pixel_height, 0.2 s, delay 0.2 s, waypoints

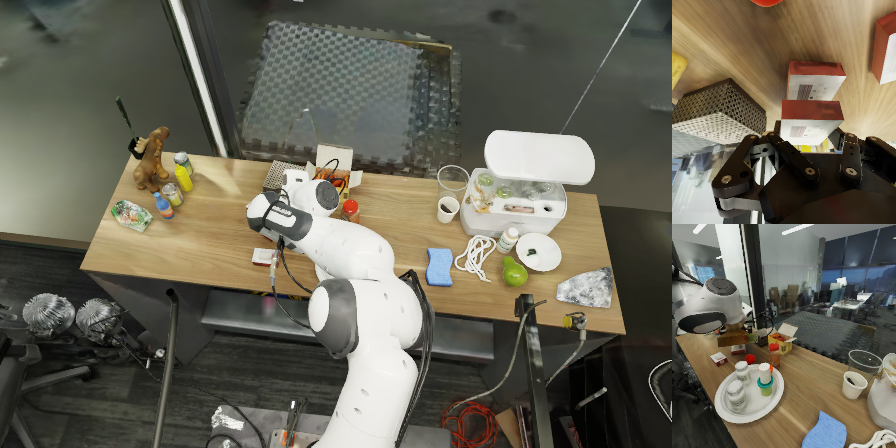R -204 1126 741, -53 76 38, -61 -3 -80, 63. Camera 1198, 0 85 52, 100 0 0

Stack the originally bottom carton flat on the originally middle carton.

R267219052502499498501
